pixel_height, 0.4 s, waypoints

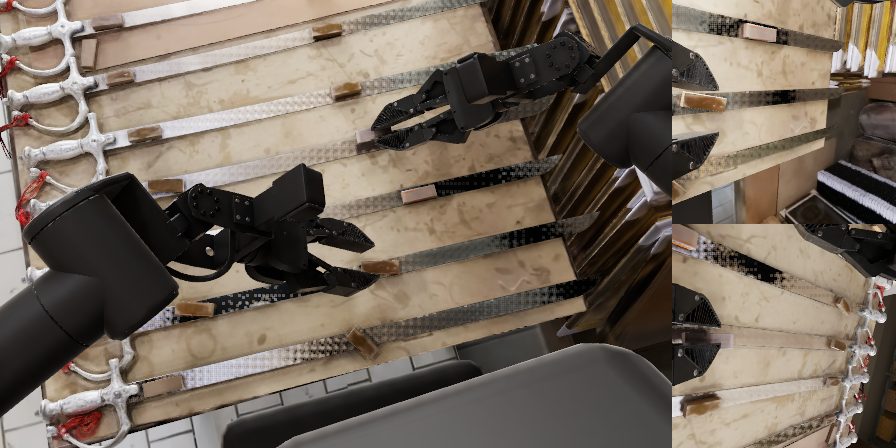R 63 759 323, -78 62 -10, -28 -20 94, 15. L 35 745 141, 77 63 -4, 11 -20 -97, 39. Camera 802, 0 97 25, 100 0 0

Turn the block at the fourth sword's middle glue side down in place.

R382131034482504491485 L369265050518507507501
